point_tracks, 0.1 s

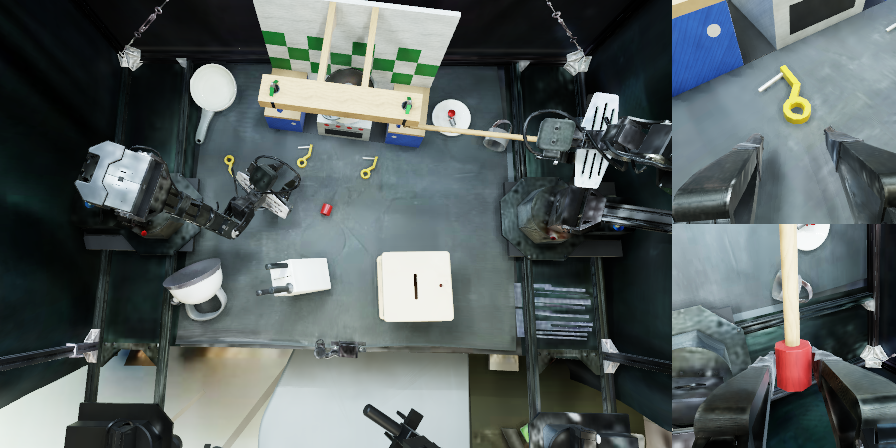R 412 -154 777, -17 -20 97, 12 -98 -18, 23. L -120 -128 1040, 55 -62 56, 79 61 -10, 42. Camera 1029, -1 -18 -98
0: (608.4, 142.2, 0.661)
1: (554.6, 153.1, 0.781)
2: (559.6, 129.6, 0.773)
10: (256.2, 201.3, 0.973)
11: (297.4, 180.0, 1.037)
12: (278.1, 165.4, 1.043)

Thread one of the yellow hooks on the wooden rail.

0: (615.5, 142.9, 0.661)
1: (562.1, 147.3, 0.778)
2: (564.5, 136.4, 0.775)
10: (256.1, 201.3, 0.973)
11: (297.5, 180.2, 1.037)
12: (278.1, 165.4, 1.043)
